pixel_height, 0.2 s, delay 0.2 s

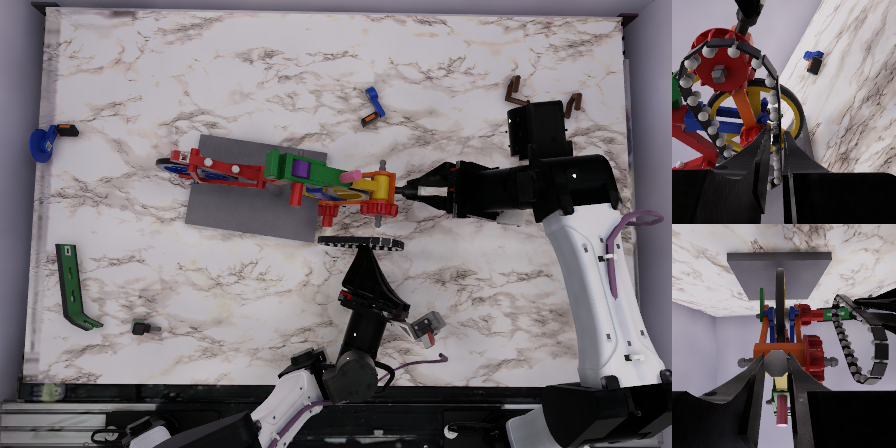R 132 683 106, -59 81 4, -9 -2 -100, 19. L 60 732 15, 32 -3 95, 48 87 -14, 7. Camera 853, 1 100 8, 100 -1 0

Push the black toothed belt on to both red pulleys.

R419192170500500500481 L366243131507493491493
